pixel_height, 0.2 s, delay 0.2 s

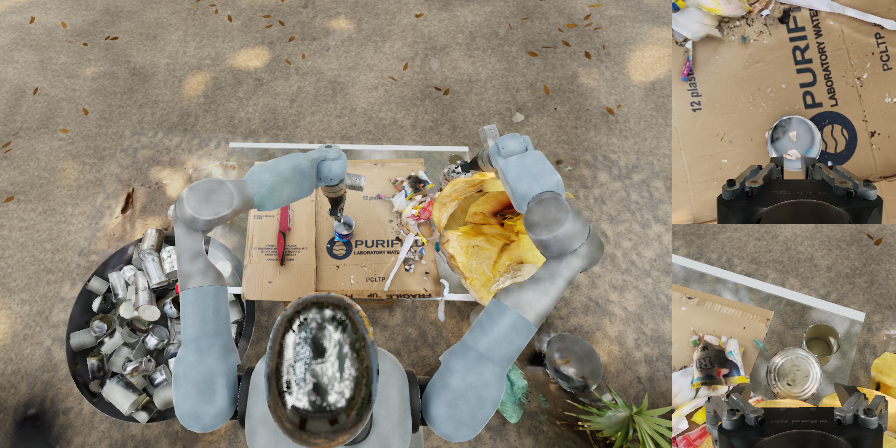R 380 1092 719, -14 90 41, 95 0 32, 90. L -11 1139 571, 8 100 -2, -21 0 -98, 19. Camera 1692, -2 90 44, 100 2 0

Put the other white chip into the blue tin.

R460170600500500500501 L344227502500499500496
